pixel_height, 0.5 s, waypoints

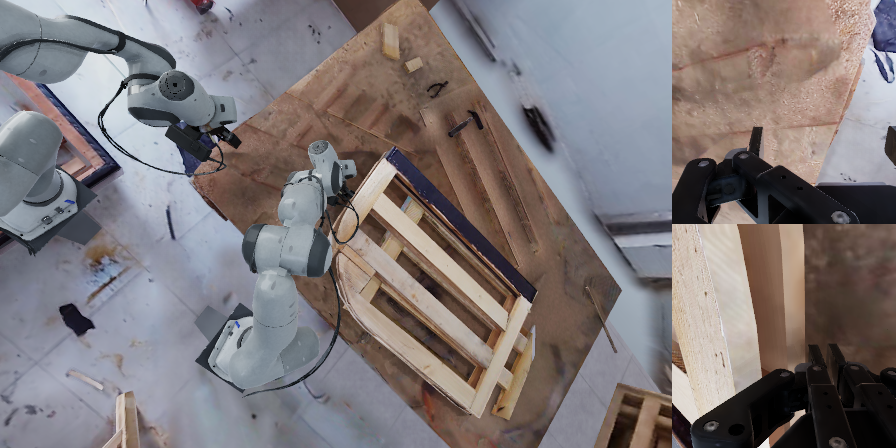R 676 1349 289, 63 71 -32, -54 69 48, 9. L 172 1154 403, 43 90 3, -74 33 58, 88. Camera 1405, 42 90 12, 90 -43 0

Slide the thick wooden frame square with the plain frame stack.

R346199056500500500499 L210122283501499507500
